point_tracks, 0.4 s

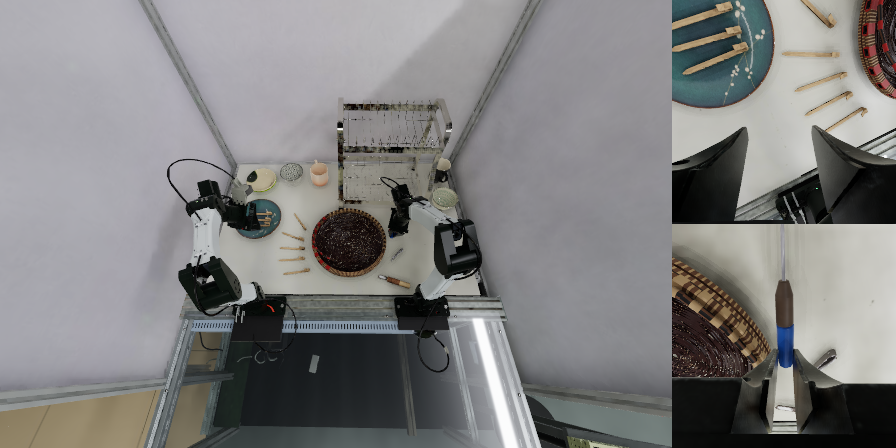R 242 40 1038, -1 28 96, 96 26 -6, 14. L -320 2 925, 38 1 93, 91 17 -37, 61. Camera 979, -2 -50 -87
0: (400.1, 225.9, 0.923)
1: (388.7, 232.3, 1.039)
2: (396.5, 234.4, 1.037)
10: (227.2, 224.3, 0.814)
11: (260.5, 226.5, 0.910)
12: (244.0, 222.7, 0.941)

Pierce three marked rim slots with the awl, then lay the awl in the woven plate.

0: (397.4, 226.1, 0.887)
1: (387.8, 230.3, 1.006)
2: (392.6, 230.5, 1.006)
10: (227.2, 224.3, 0.814)
11: (260.4, 226.4, 0.911)
12: (244.1, 222.8, 0.940)
